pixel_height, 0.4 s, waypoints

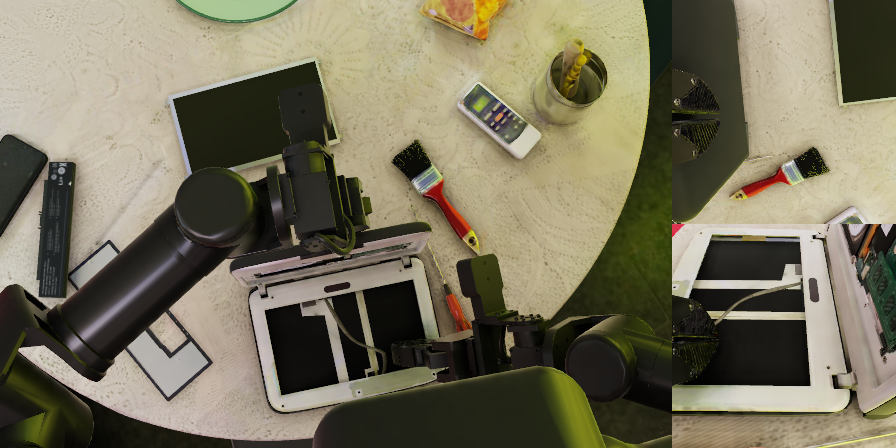R 91 1204 2, -58 81 4, 80 56 22, 2. L 15 1048 161, 17 98 3, 97 -18 17, 5. Camera 1223, 0 99 15, 100 0 0

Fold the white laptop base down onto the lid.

R402350013500500499502 L354253168499501500499
